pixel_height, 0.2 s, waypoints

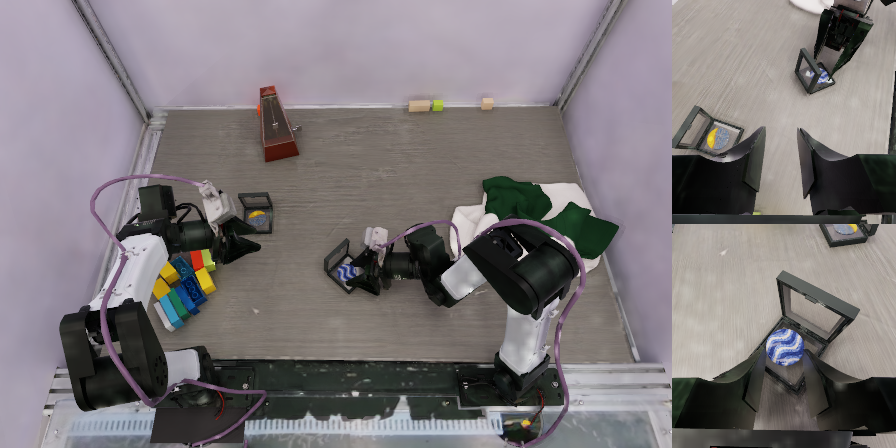R 8 924 410, -95 28 16, 17 1 99, 42. L -196 805 438, 89 32 33, 35 -1 -94, 35. Camera 951, -3 87 50, 100 3 0

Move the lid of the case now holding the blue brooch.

R352270029501501500496 L253237146500500500501
